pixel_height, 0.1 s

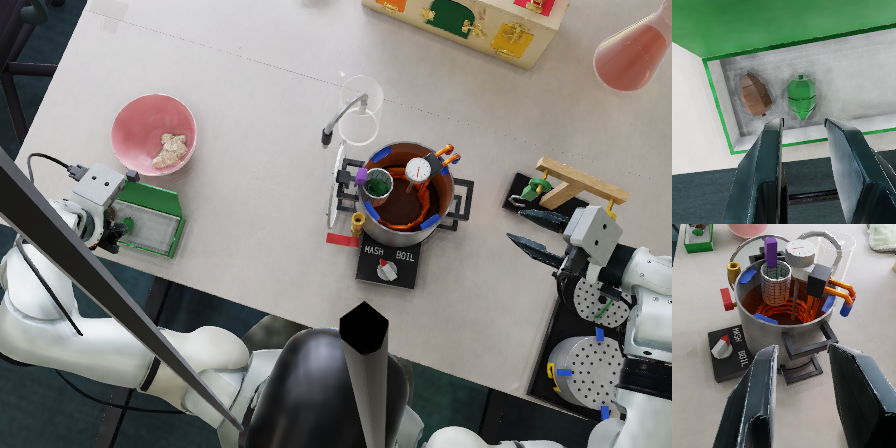R 232 725 141, -78 42 46, 51 0 86, 26. L -338 887 174, 10 98 19, 90 -1 -44, 23. Camera 936, 0 98 20, 100 0 0

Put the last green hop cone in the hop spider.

R522227211500500500501 L119226036500498500499
